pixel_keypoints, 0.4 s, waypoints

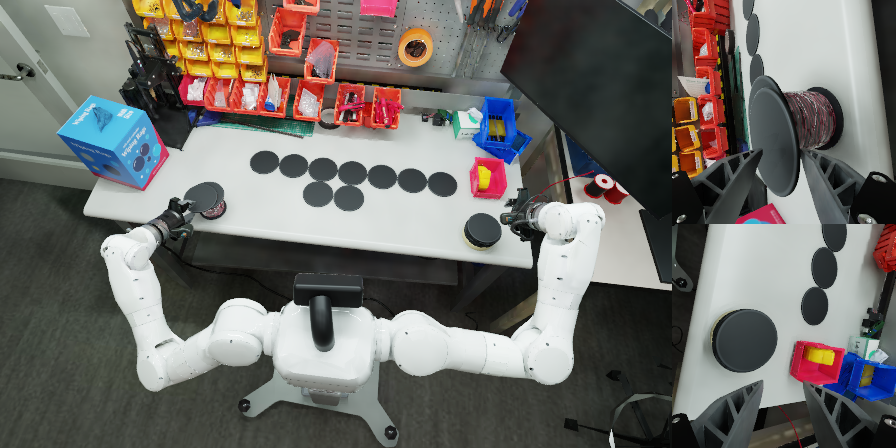R 511 -34 1146, -9 -8 99, -11 -99 -9, 33. L -473 -54 1271, 31 -44 85, -21 84 51, 32. Camera 1202, 2 -48 -88

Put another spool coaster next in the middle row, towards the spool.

R695487500672494500671472500 L329489474354473474354458479
